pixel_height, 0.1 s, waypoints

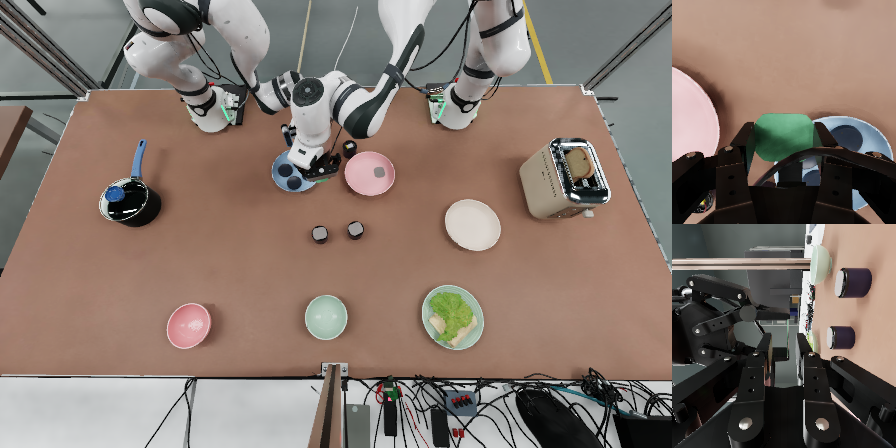R -78 776 487, 23 -1 -97, 1 100 -1, 26. L -62 772 446, 0 100 0, -97 0 -23, 49. Camera 940, -1 94 33, 100 1 0

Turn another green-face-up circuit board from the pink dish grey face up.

R320172160502500499501 L321176168500500500490
